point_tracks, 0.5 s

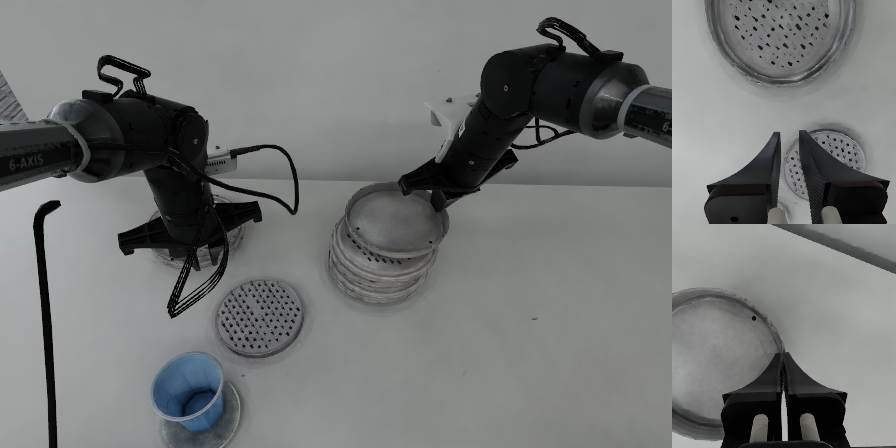R 149 -34 568, -13 47 87, 93 -25 28, 2. L -178 45 536, -9 59 80, 92 -26 30, 16. Camera 496, 3 -70 -71
0: (478.2, 146.6, 0.463)
1: (434.2, 202.1, 0.565)
2: (447.4, 198.4, 0.571)
10: (184.8, 201.0, 0.440)
11: (217.2, 253.9, 0.542)
12: (190.2, 261.5, 0.531)

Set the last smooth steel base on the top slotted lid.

0: (463.8, 138.1, 0.458)
1: (420.7, 195.1, 0.560)
2: (432.6, 191.6, 0.566)
10: (184.9, 201.2, 0.440)
11: (217.3, 254.1, 0.542)
12: (190.0, 261.8, 0.531)
